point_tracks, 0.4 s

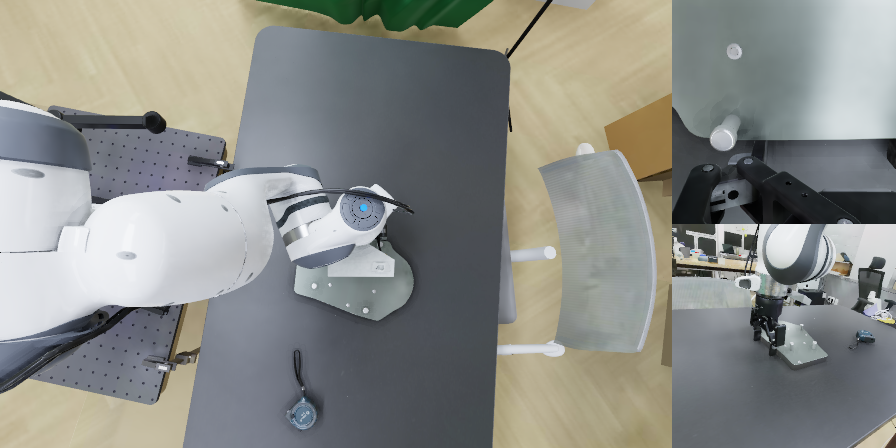R 41 30 881, 0 16 99, -100 -1 0, 88. Camera 875, 0 -16 -99
0: (355.3, 229.2, 0.762)
1: (374.5, 236.6, 0.881)
2: (330.9, 236.0, 0.881)

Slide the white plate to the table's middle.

0: (351.4, 231.5, 0.755)
1: (371.4, 238.5, 0.874)
2: (327.5, 238.7, 0.874)
